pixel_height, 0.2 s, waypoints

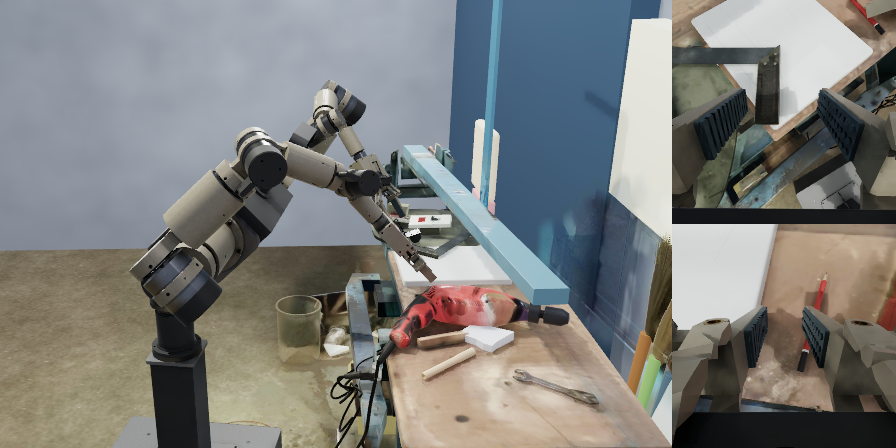R 222 729 1654, 65 75 12, 18 0 -98, 29. L 160 673 1895, 50 79 -36, -59 0 -81, 57. Base. Camera 782, 0 34 94, 100 0 0

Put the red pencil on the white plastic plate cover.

R430274053500507500501 L396218109500500500501 B500500500
